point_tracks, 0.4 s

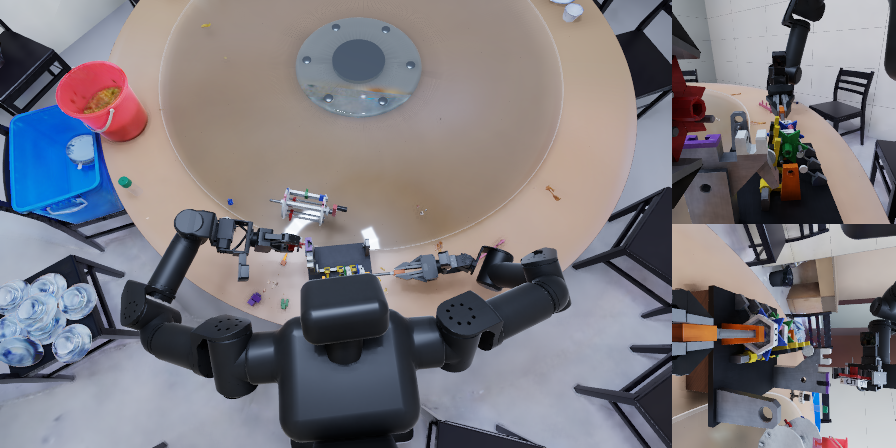R 213 162 1153, -96 18 23, -10 -94 33, 14. L -124 64 1059, 95 14 28, -32 32 89, 83. Camera 1258, -2 -33 -94
0: (436.3, 266.9, 1.125)
1: (400.5, 277.4, 1.148)
2: (398.9, 267.3, 1.159)
10: (256.2, 239.8, 1.025)
11: (292.4, 249.0, 1.106)
12: (299.5, 240.1, 1.013)

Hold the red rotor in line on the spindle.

0: (436.3, 266.9, 1.125)
1: (400.1, 275.3, 1.150)
2: (399.1, 269.4, 1.157)
10: (269.2, 235.5, 1.001)
11: (302.9, 247.4, 1.075)
12: (310.0, 247.4, 1.018)
